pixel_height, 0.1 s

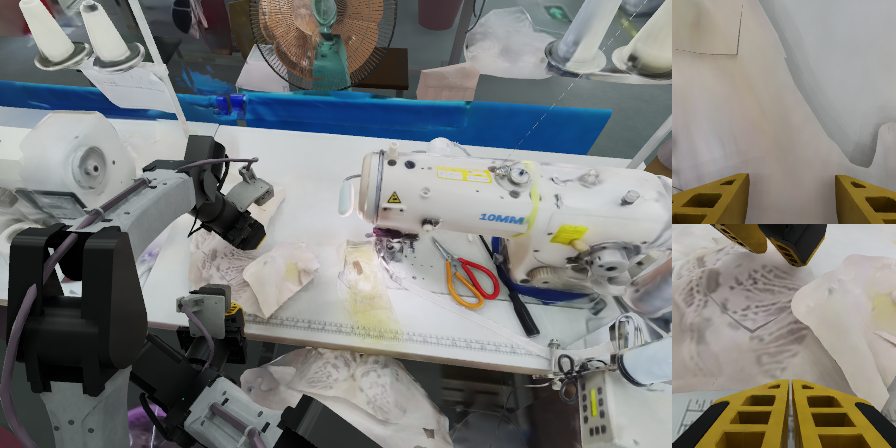R -182 621 275, 11 40 91, 99 -6 -9, 0. L -178 629 445, 27 92 28, 77 -3 -64, 42. Camera 670, 0 80 59, 100 0 0

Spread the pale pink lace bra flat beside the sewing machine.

R236300052500506504500 L242227040498482504501
